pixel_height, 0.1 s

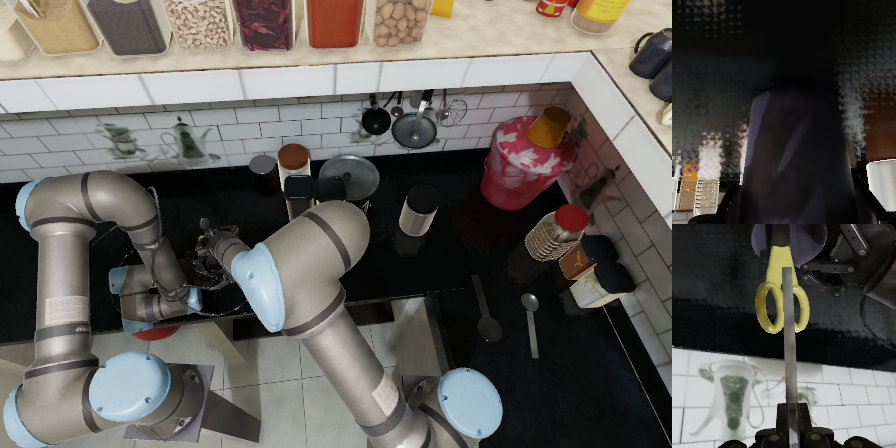R -345 914 559, -57 54 63, -76 -5 -65, 8. L -365 1128 560, 78 48 40, -46 0 89, 73. Camera 1199, 2 84 55, 100 -3 0

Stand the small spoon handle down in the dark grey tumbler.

R204234291503496499492 L220266070500500500460
